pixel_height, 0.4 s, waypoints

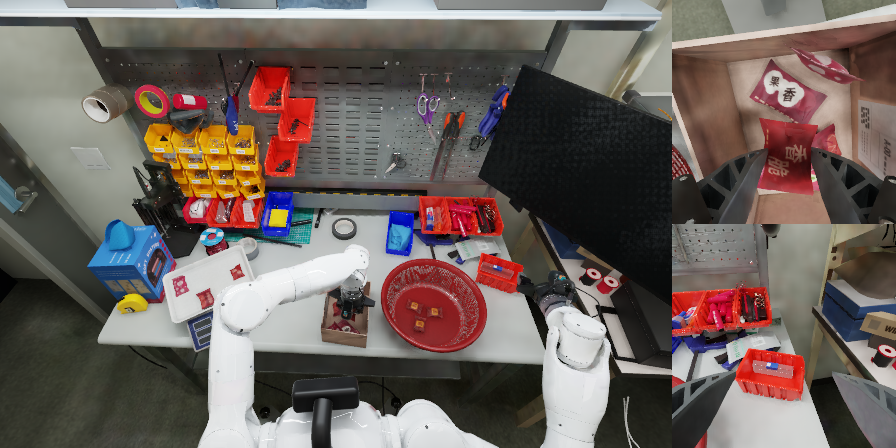R 589 860 558, 23 47 85, 97 0 -26, 77. L 32 1038 546, 2 100 7, -96 -1 28, 33. Camera 1120, -1 74 67, 100 2 0

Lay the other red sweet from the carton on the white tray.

R537277260500500500500 L323295145506485495467
